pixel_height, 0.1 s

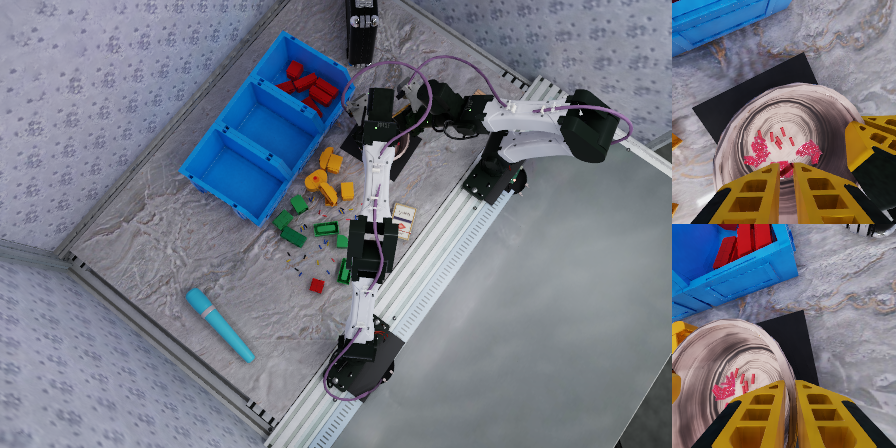R 169 1224 529, -65 71 26, 63 30 72, 6. L 107 1195 472, 5 92 38, 83 -25 49, 9. Camera 1290, 1 98 20, 100 -1 0

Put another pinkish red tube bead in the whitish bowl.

R398118066500500500495 L377136076498503498491
